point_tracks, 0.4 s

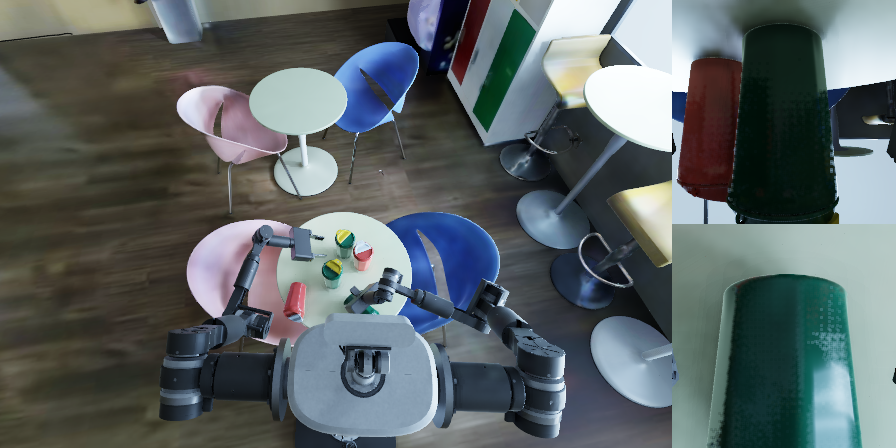R 77 303 1426, -28 24 93, 73 -58 37, 80. L -61 101 1562, 87 15 46, -13 -84 52, 80. Camera 1456, 0 -53 -85
0: (366.2, 298.6, 1.315)
1: (346.4, 308.2, 1.408)
2: (364.2, 291.8, 1.445)
10: (296.6, 243.8, 1.507)
11: (320.8, 237.2, 1.588)
12: (323.4, 257.3, 1.536)

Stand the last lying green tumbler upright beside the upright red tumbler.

0: (366.5, 303.5, 1.346)
1: (347.3, 312.8, 1.440)
2: (364.8, 296.6, 1.476)
10: (296.6, 243.7, 1.507)
11: (320.7, 237.2, 1.588)
12: (323.3, 257.3, 1.536)
